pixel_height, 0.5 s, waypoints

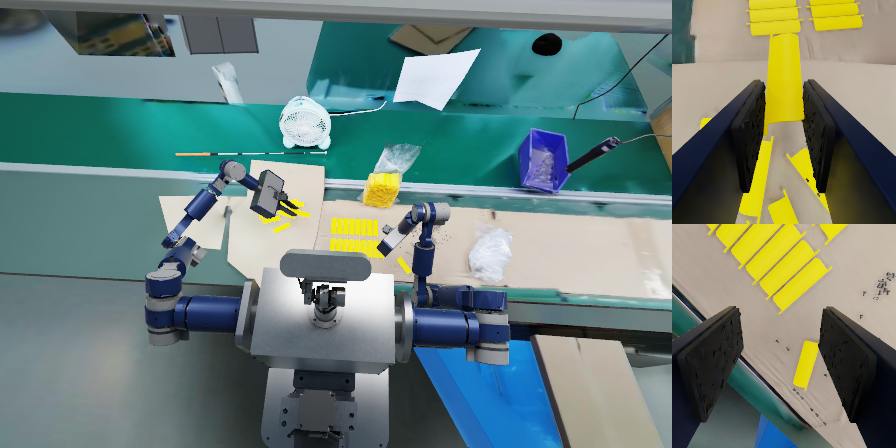R 199 1163 516, -12 99 11, 71 1 71, 44. L -154 1176 666, 63 77 -9, -16 2 -99, 20. Camera 1278, 1 89 46, 100 -1 0

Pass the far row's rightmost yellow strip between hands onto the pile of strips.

R410261085491527489499 L284216045498488494496
